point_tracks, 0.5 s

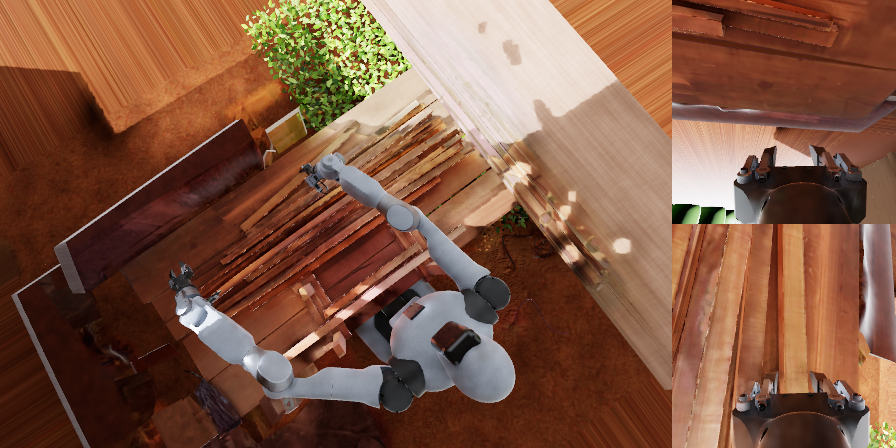R -151 -224 1555, -47 -3 88, -61 -71 -35, 44. L -633 169 1327, -56 -42 71, -67 74 -9, 46. Camera 1531, -1 -13 -99
0: (313.9, 172.9, 1.449)
1: (307.8, 180.8, 1.566)
2: (298.9, 170.3, 1.544)
10: (183.3, 283.2, 1.242)
11: (170.1, 272.9, 1.324)
12: (181.9, 260.4, 1.330)

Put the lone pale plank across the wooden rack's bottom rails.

0: (313.9, 173.2, 1.452)
1: (308.0, 181.0, 1.569)
2: (298.7, 170.2, 1.546)
10: (183.4, 283.2, 1.242)
11: (170.2, 273.0, 1.324)
12: (181.9, 260.5, 1.330)
